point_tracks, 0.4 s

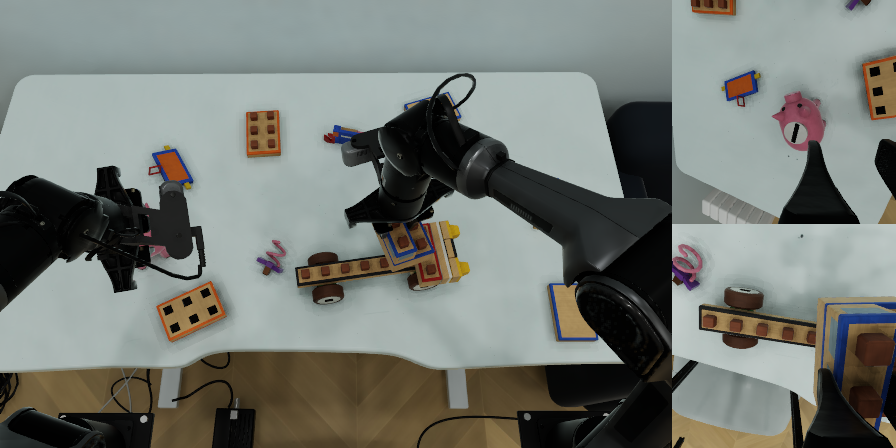R 82 1 736, 0 42 91, 94 -30 14, 31. L -252 10 673, 1 6 100, 16 98 -6, 42. Camera 854, 1 -40 -92
0: (403.8, 182.7, 0.627)
1: (376.9, 230.2, 0.732)
2: (410.5, 219.5, 0.739)
10: (98.1, 226.9, 0.553)
11: (145.0, 255.2, 0.671)
12: (138.2, 208.0, 0.675)

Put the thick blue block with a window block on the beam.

0: (397.3, 197.4, 0.631)
1: (380.5, 236.3, 0.740)
2: (394.1, 233.7, 0.742)
10: (98.2, 226.8, 0.553)
11: (144.9, 255.2, 0.671)
12: (138.1, 208.2, 0.675)
